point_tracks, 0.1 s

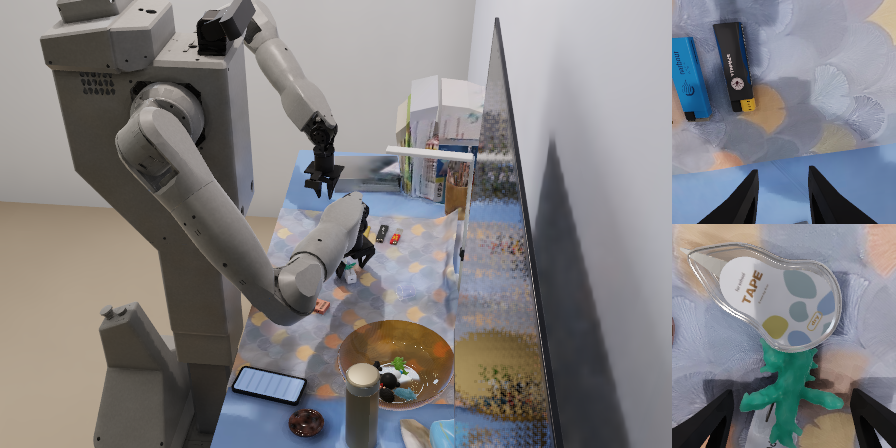R 39 125 2093, -4 78 62, 85 -30 44, 73. L -33 -87 2256, 1 83 56, -94 -19 28, 30. Camera 1304, 0 -83 -56
0: (352.5, 235.6, 2.019)
1: (336.0, 274.6, 2.073)
2: (363.9, 263.6, 2.114)
10: (324.2, 159.6, 2.189)
11: (317.0, 193.3, 2.263)
12: (332.7, 196.2, 2.249)

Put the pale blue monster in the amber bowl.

0: (351.6, 236.2, 2.024)
1: (340.9, 272.6, 2.086)
2: (356.7, 266.4, 2.110)
10: (324.3, 159.6, 2.189)
11: (316.8, 193.2, 2.263)
12: (333.0, 196.2, 2.249)
